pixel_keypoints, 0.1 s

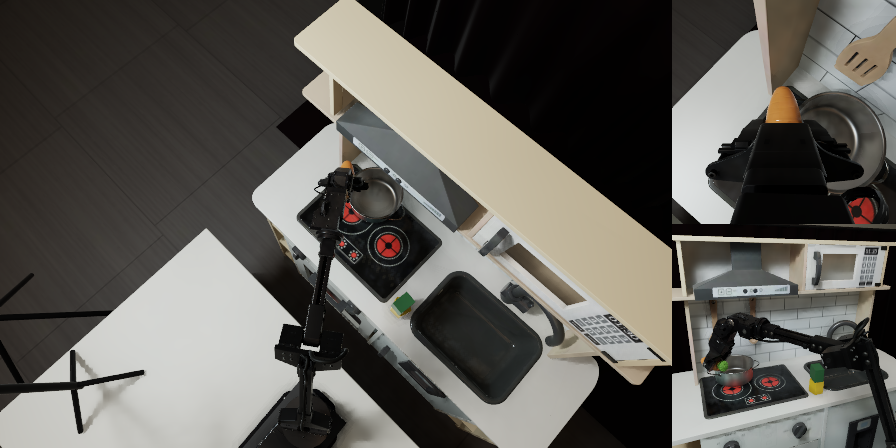R 20 -89 980, 12 -25 96, 99 9 -10, 37. Camera 993, -1 -30 -95

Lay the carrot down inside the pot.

R505451495507435495528445493
